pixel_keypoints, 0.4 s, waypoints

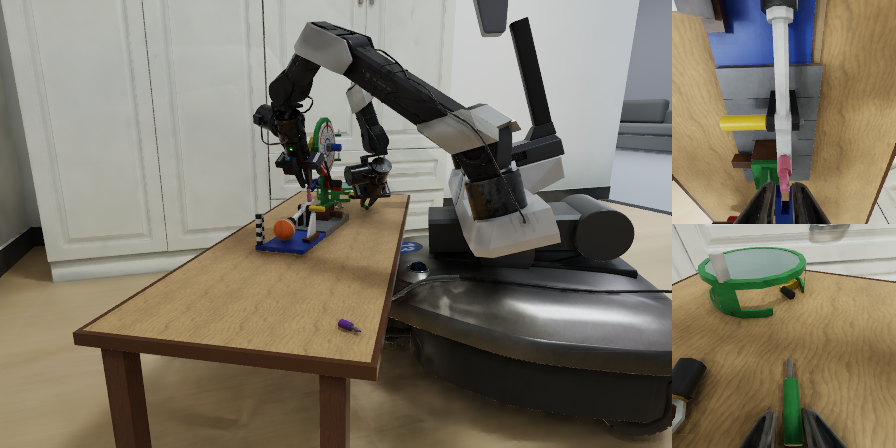R 96 -65 1368, -17 51 84, 97 -5 23, 21. L -76 -102 1089, 15 72 68, -95 -9 30, 13. Camera 600, 0 -97 -25

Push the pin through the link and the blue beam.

R538440508525473509535472507 L460381500465440499475441501
